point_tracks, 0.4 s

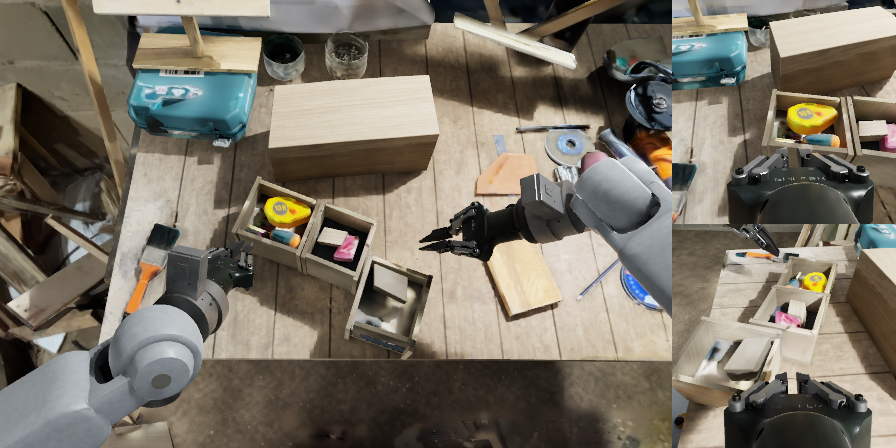R 148 35 796, -71 22 67, 8 -92 39, 11. L -148 33 786, 16 -36 92, 98 20 -9, 13. Camera 858, 0 -39 -92
0: (490.4, 229.0, 0.715)
1: (424.0, 253.3, 0.789)
2: (424.2, 236.1, 0.802)
10: (218.5, 277.4, 0.675)
11: (255.9, 245.9, 0.784)
12: (236.9, 241.9, 0.787)

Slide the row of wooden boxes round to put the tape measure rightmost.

0: (489.3, 228.8, 0.716)
1: (423.2, 252.9, 0.790)
2: (423.3, 236.4, 0.802)
10: (217.6, 276.4, 0.676)
11: (254.4, 244.9, 0.785)
12: (236.4, 241.1, 0.787)
